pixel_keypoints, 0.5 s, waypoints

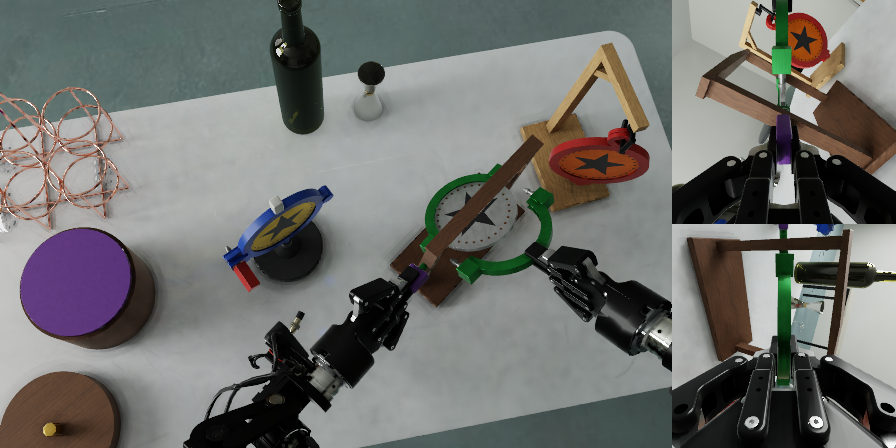R 259 40 852, -58 -48 66, -34 -59 -73, 13. L 101 75 899, 67 -69 27, 34 60 72, 13. Camera 1011, 0 -30 -96

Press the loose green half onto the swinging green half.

R773609514694543506692530518 L516681500576589495572577505
